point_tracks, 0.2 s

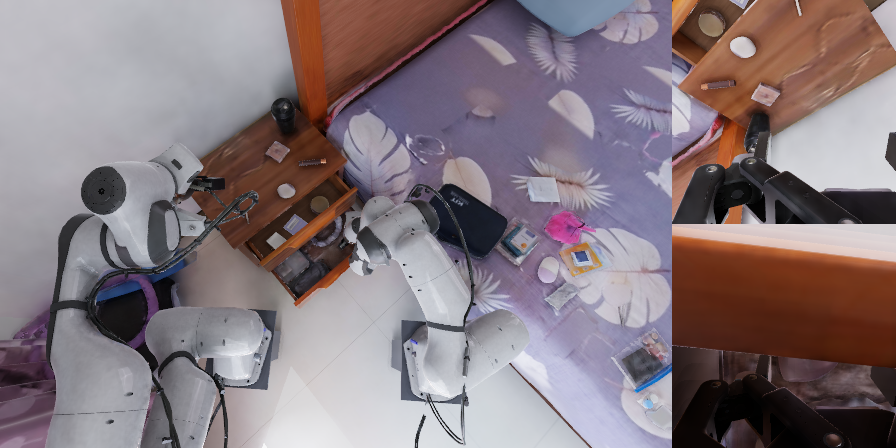R 54 68 1523, -11 18 98, -69 70 -20, 80. L -331 -104 832, 3 -17 99, -100 -5 2, 89. Camera 1163, 1 -31 -95
0: (352.1, 235.2, 1.406)
1: (355.5, 231.3, 1.533)
2: (340.3, 247.1, 1.513)
10: (177.4, 184.1, 0.714)
11: (179.3, 180.7, 0.833)
12: (223.3, 182.7, 0.831)

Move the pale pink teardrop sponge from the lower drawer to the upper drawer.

0: (352.6, 235.1, 1.411)
1: (356.0, 231.3, 1.539)
2: (340.8, 247.0, 1.518)
